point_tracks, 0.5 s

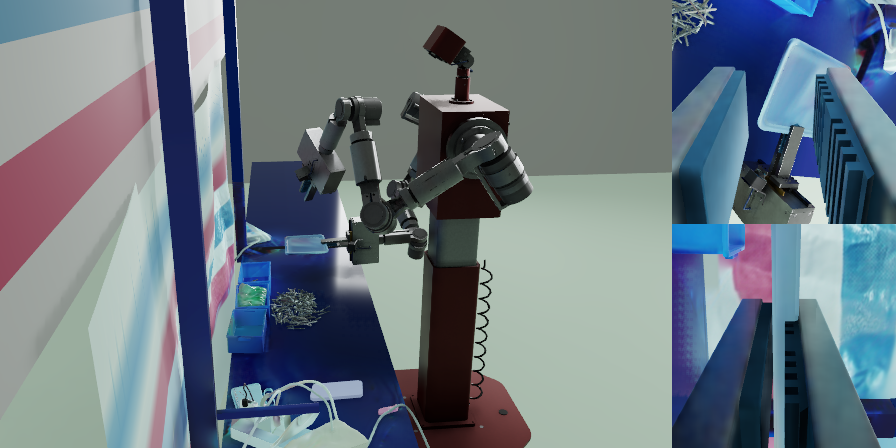R -32 61 2072, -99 8 -14, -2 -93 -38, 4. L -76 -83 1748, -31 60 74, -44 -78 45, 20. Camera 866, 0 -94 -34
0: (363.7, 240.3, 2.089)
1: (325.6, 247.2, 2.077)
2: (325.4, 240.3, 2.068)
10: (320.2, 161.5, 1.659)
11: (303.7, 186.5, 1.757)
12: (310.1, 198.1, 1.739)

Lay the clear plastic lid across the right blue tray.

0: (329.2, 253.7, 2.017)
1: (289.8, 262.1, 2.010)
2: (289.1, 256.1, 2.003)
10: (320.2, 161.6, 1.659)
11: (303.7, 186.5, 1.757)
12: (310.1, 198.1, 1.739)
